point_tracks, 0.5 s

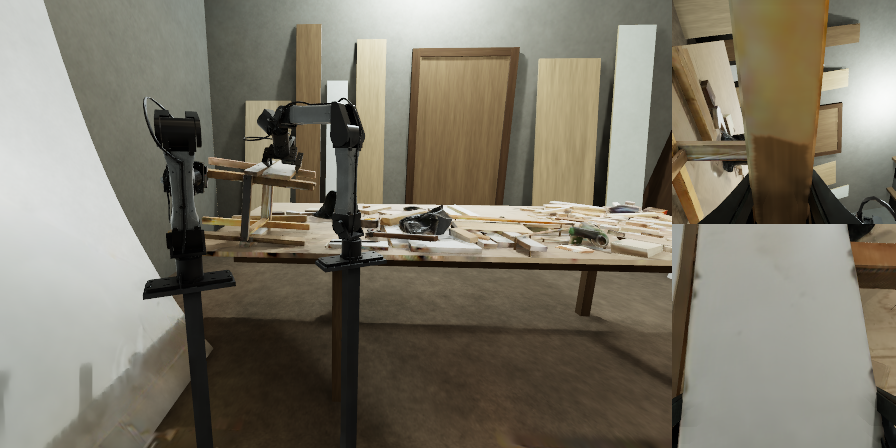R -200 -214 1288, -5 54 84, 99 12 -1, 97. L -463 -178 1180, 4 -29 96, 11 -95 -30, 27. Camera 333, 1 -98 -20
0: (281.4, 145.3, 1.186)
1: (268.9, 166.4, 1.288)
2: (299.2, 170.1, 1.287)
10: (188.9, 178.9, 1.065)
11: (204.6, 166.7, 1.173)
12: (204.7, 180.0, 1.187)

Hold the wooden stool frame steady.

0: (282.3, 145.5, 1.185)
1: (275.2, 167.8, 1.286)
2: (295.0, 169.9, 1.285)
10: (188.9, 178.9, 1.065)
11: (204.7, 170.4, 1.176)
12: (204.7, 176.2, 1.183)
